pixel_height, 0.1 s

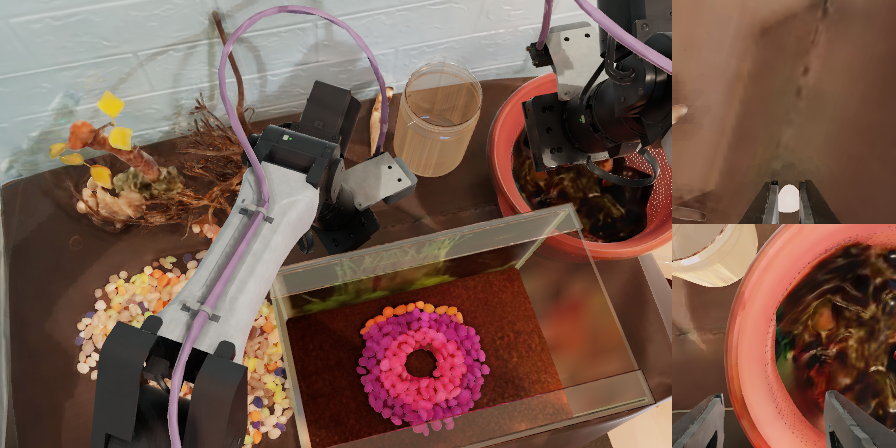R 223 549 324, -7 93 36, 98 0 21, 41. L 24 715 292, 33 94 11, 51 -8 -85, 8. Camera 754, 0 92 38, 100 0 0

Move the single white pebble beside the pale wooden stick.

R550139205500500500501 L359218025508498503497
